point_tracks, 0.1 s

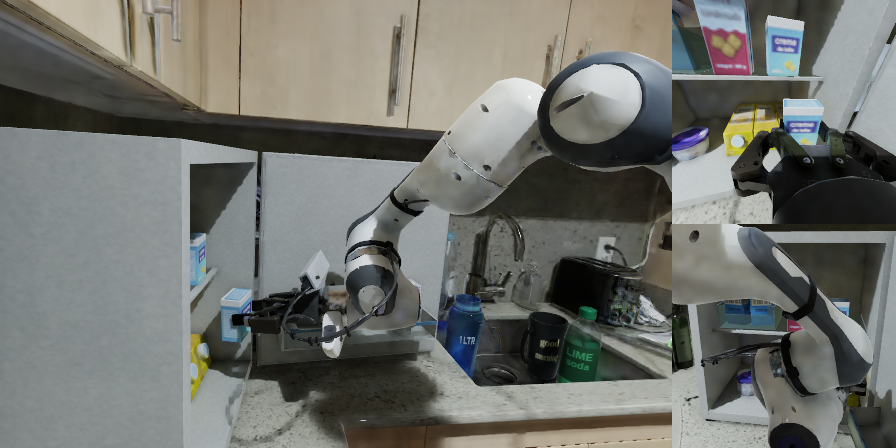R -187 178 736, -98 8 16, 14 -19 97, 60. Camera 489, 6 -98 -17
0: (300.9, 310.0, 0.717)
1: (235.0, 321.3, 0.697)
2: (250.5, 304.3, 0.775)

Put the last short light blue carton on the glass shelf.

0: (317.4, 276.4, 0.705)
1: (253.3, 283.7, 0.691)
2: (258.7, 277.0, 0.731)
